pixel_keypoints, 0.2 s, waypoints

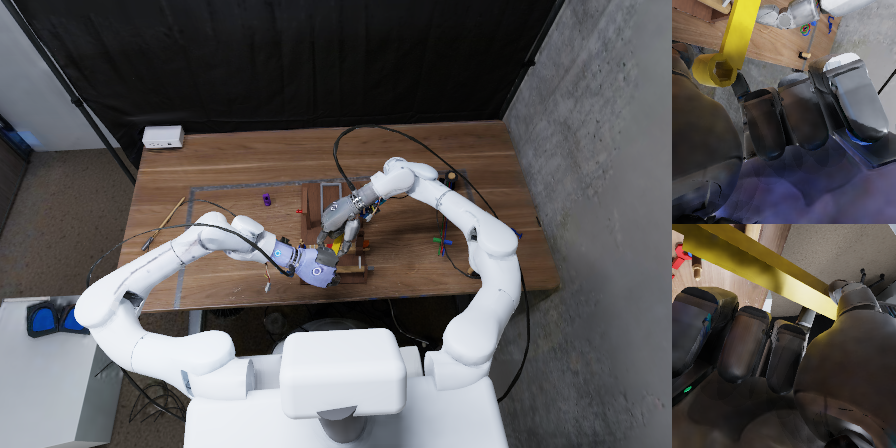R -6 86 1183, -2 85 53, 97 15 -20, 20, tips -58 -152 235, -56 -179 235, -27 -148 136, -6 -149 133, 15 -156 127. L -27 134 1148, 21 -3 98, 97 15 -20, 36, tips -56 149 230, -55 194 230, -23 156 128, -5 159 123, 14 165 116. Camera 1304, 0 -48 -87

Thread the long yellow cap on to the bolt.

R499491500494544498502545502t500500500m500500500 L478583492501576492479569493t500500500i500500500r500500500
